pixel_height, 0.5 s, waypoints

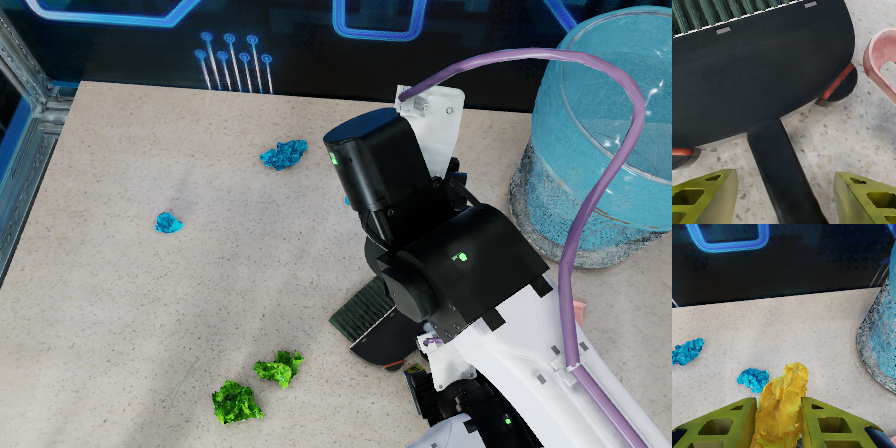R 86 483 310, 18 59 79, 98 -3 -21, 19. L 144 742 154, -11 78 62, 94 -12 32, 47. Camera 759, 1 90 44, 100 -1 0

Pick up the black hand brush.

R415164277500500500496 L439366014499501500481
